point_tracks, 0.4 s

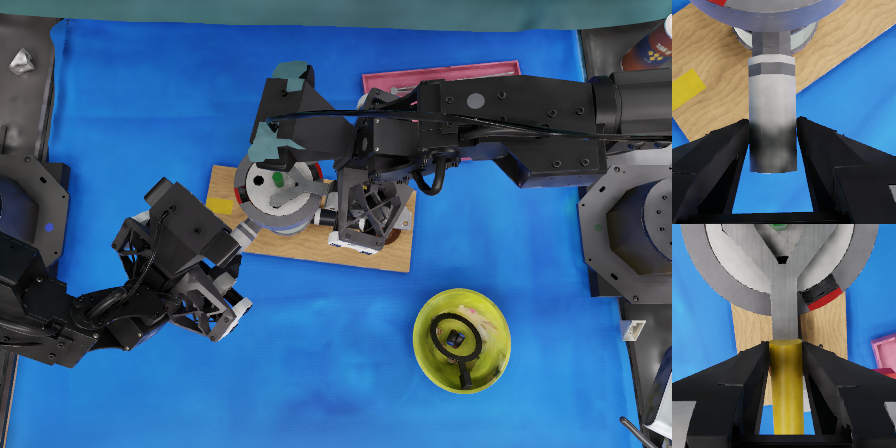R 7 -38 503, -32 14 94, 21 -96 21, 16. L -132 34 538, 34 -25 91, 75 66 -10, 24. Camera 668, 3 -21 -98
0: (389.3, 160.8, 0.390)
1: (339.4, 205.3, 0.499)
2: (346.0, 174.9, 0.506)
10: (153.8, 291.4, 0.429)
11: (238.4, 265.1, 0.536)
12: (211.5, 240.5, 0.540)

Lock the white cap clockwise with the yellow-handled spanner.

0: (374.4, 194.6, 0.382)
1: (331.4, 215.9, 0.495)
2: (339.8, 200.2, 0.499)
10: (153.9, 291.7, 0.429)
11: (231.2, 258.5, 0.537)
12: (218.9, 247.3, 0.539)
